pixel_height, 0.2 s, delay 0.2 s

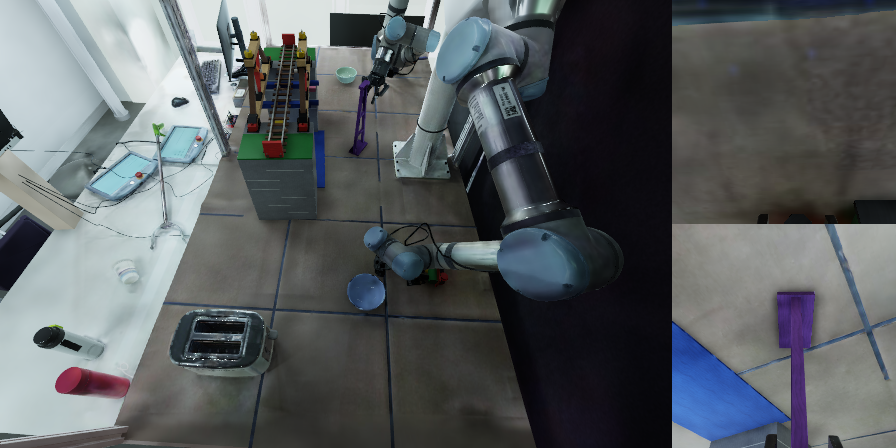R 162 782 1247, -33 77 -55, 86 0 -51, 37. L 326 988 447, 64 76 -7, 11 0 99, 40. Camera 1019, 1 82 57, 100 -1 0

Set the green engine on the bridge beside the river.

R369100238500500500501 L421277028500500500501
